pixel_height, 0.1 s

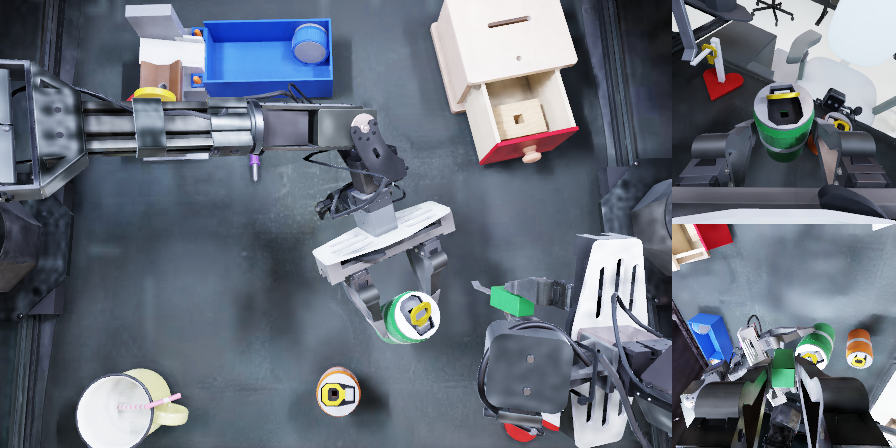R 158 468 14, -36 88 31, -3 32 -95, 17. L 76 590 2, 26 53 -81, -89 -20 -42, 53. Camera 744, 0 98 18, 100 0 0

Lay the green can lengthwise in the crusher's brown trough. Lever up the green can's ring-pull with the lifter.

R522269266494517499483 L405316154500500500459
